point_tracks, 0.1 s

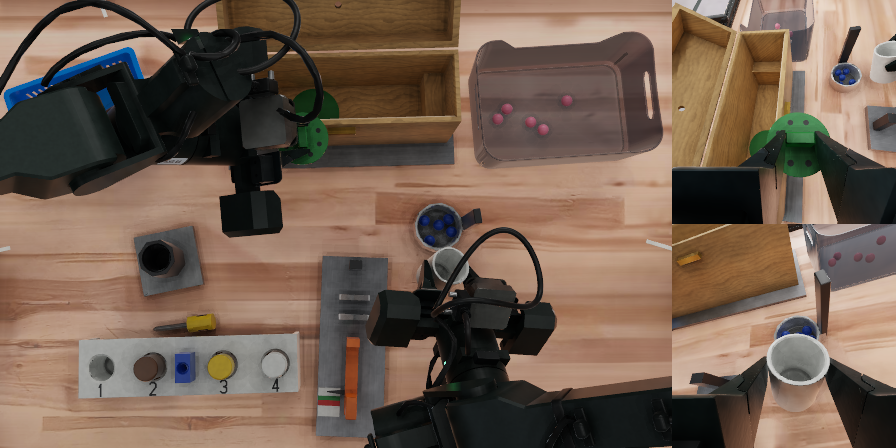R 119 53 791, -10 -68 72, 97 10 22, 42. L -39 -86 727, 67 -5 74, 9 100 -1, 22. Camera 858, 0 -11 -99
0: (472.0, 364.4, 0.704)
1: (419.4, 270.7, 0.784)
2: (472.7, 275.4, 0.797)
10: (200.1, 133.0, 0.638)
11: (299.1, 158.5, 0.727)
12: (295.3, 116.7, 0.727)

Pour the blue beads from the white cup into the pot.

0: (484.9, 369.8, 0.711)
1: (446.7, 275.0, 0.791)
2: (464.2, 274.8, 0.795)
10: (200.1, 133.1, 0.638)
11: (298.1, 147.6, 0.727)
12: (296.3, 127.6, 0.727)
